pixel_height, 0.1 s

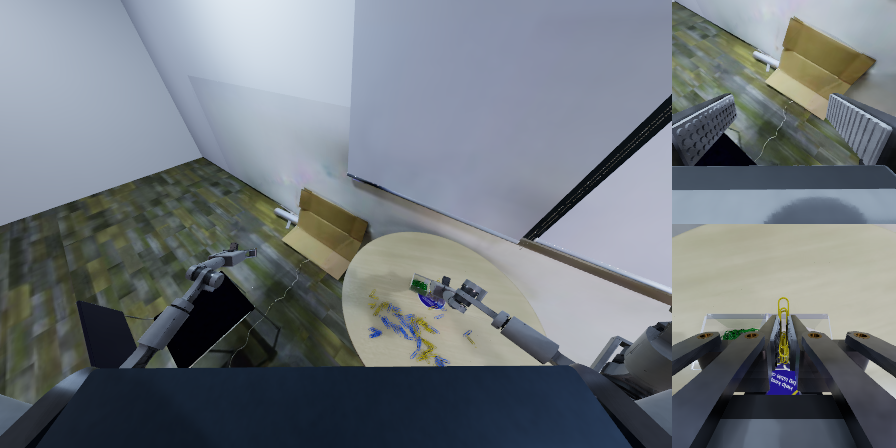R 469 815 424, 32 74 59, 88 0 -47, 8. L -431 720 554, 3 65 76, 100 -3 -1, 81. Base. Camera 904, 0 70 71, 100 1 0

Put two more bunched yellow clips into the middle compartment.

R437287070499500500498 L247250184 B500500500
